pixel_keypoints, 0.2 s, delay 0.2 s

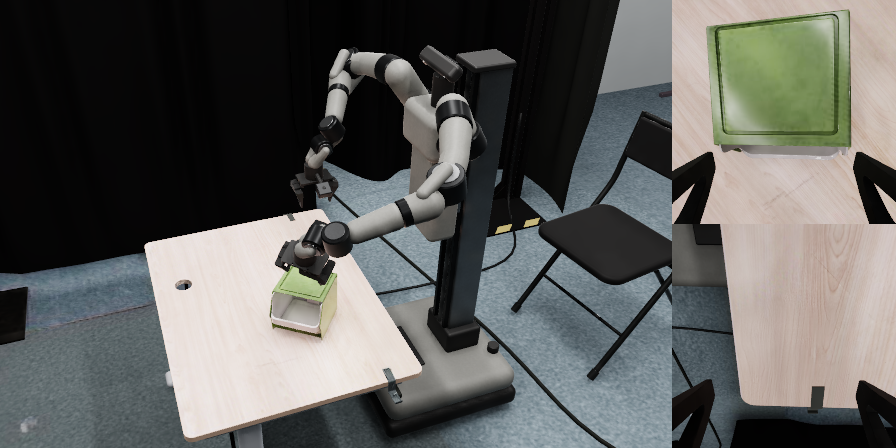R -65 -72 2081, 2 82 57, -94 22 -27, 89. L -78 127 1667, -4 53 84, 92 35 -18, 89. Camera 1246, 0 -83 -56

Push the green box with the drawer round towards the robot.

R478416500495460499464471501 L476551499501601492460585497
